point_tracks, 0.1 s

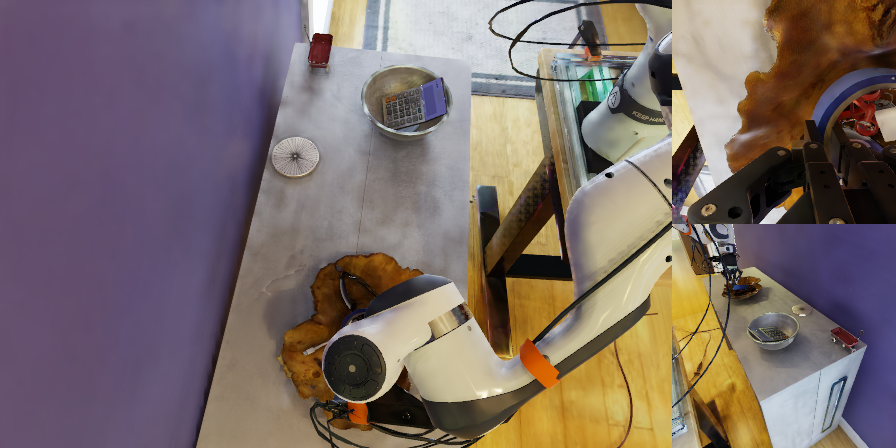R 92 195 841, 22 13 97, -97 -1 22, 12. Camera 899, 0 -45 -89
0: (380.6, 345.0, 0.725)
1: (399.1, 338.3, 0.838)
2: (380.5, 337.1, 0.845)

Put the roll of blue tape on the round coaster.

0: (382.3, 344.7, 0.726)
1: (397.5, 338.1, 0.839)
2: (385.8, 337.3, 0.844)
